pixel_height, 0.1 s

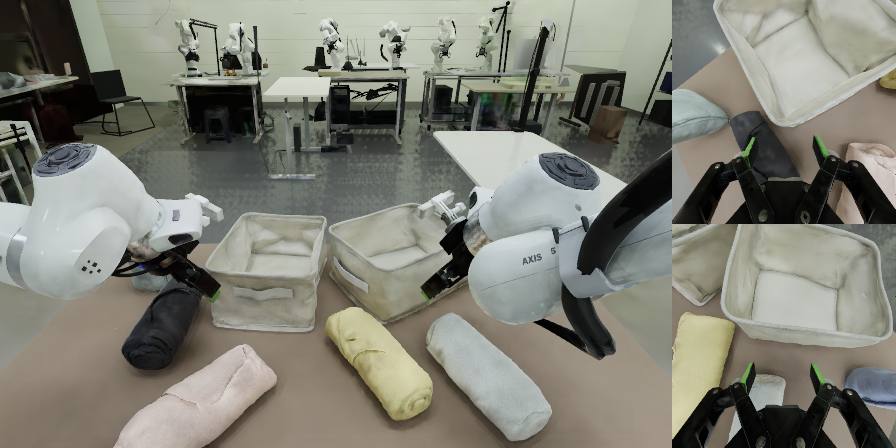R 200 441 570, -21 85 49, 79 -15 59, 87. L -260 442 563, 17 88 45, 84 11 -53, 86. Camera 556, 0 48 88, 100 0 0

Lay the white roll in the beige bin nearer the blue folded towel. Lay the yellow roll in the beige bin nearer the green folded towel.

R446287118495502499500 L202285131497494499500
